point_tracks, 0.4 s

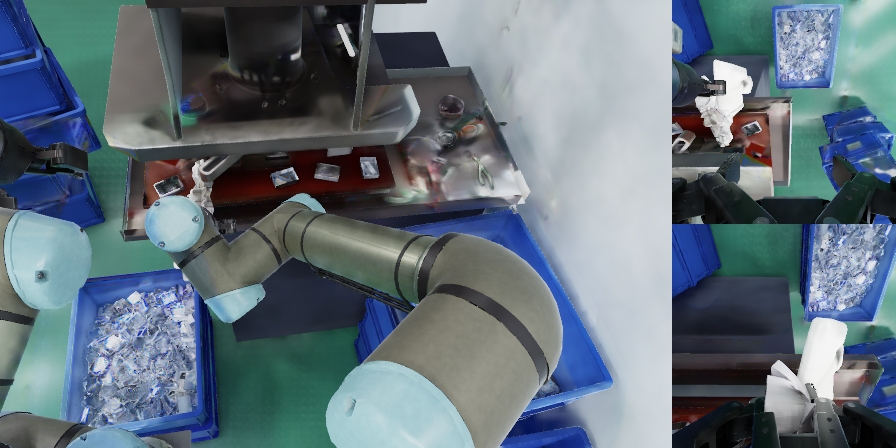R -262 13 939, -16 5 99, -98 9 -16, 30. L -413 -72 673, -12 9 99, -99 9 -13, 88. Camera 995, 8 -55 -83
0: (195.6, 228.4, 0.821)
1: (216.7, 229.4, 0.943)
2: (191.0, 231.8, 0.935)
10: (-3.6, 153.2, 0.554)
11: (4.9, 175.8, 0.666)
12: (85.7, 170.4, 0.680)

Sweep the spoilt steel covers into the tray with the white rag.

0: (194.2, 232.1, 0.839)
1: (207.7, 233.4, 0.959)
2: (197.4, 234.4, 0.956)
